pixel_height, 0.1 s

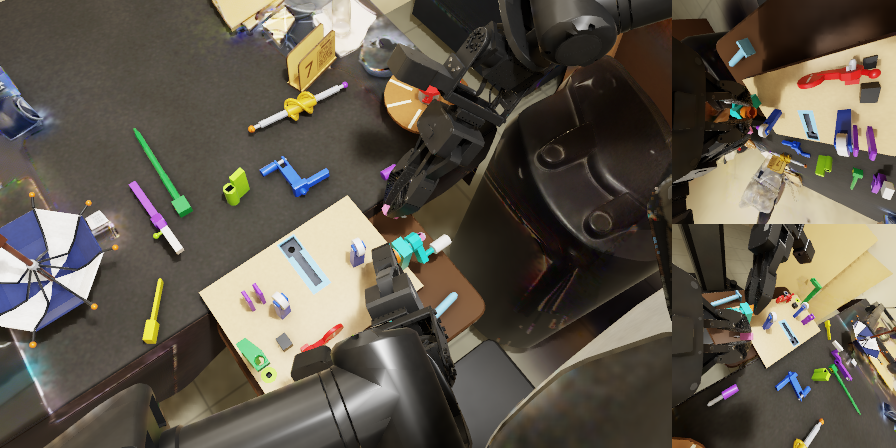R 81 708 358, -50 77 -41, -19 36 91, 14. L 77 717 279, 2 66 75, -44 -67 60, 23. Camera 787, 0 91 42, 100 0 0

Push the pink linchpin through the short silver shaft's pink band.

R398201088474508519486 L391260070500500500477
